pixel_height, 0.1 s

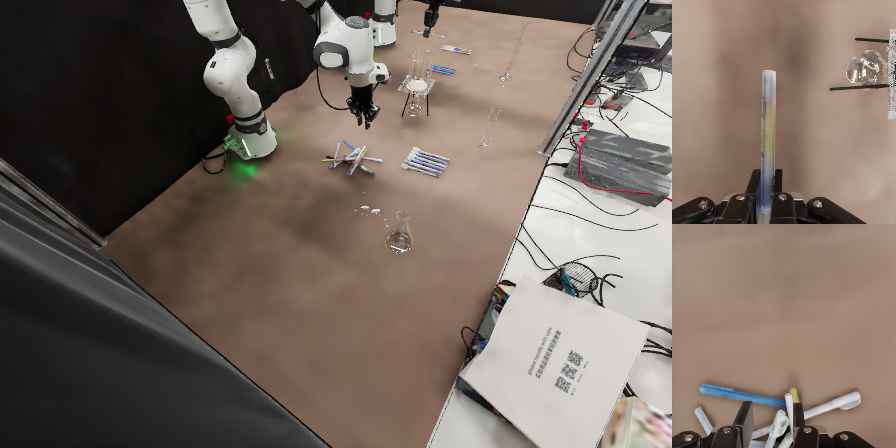R 47 714 982, 4 100 4, 76 -1 -65, 32. L 355 635 1489, -24 90 -37, -49 -45 -75, 11. Camera 840, -7 81 59, 100 8 0

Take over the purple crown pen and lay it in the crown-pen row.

R365138073495479505501 L435033178512499493489
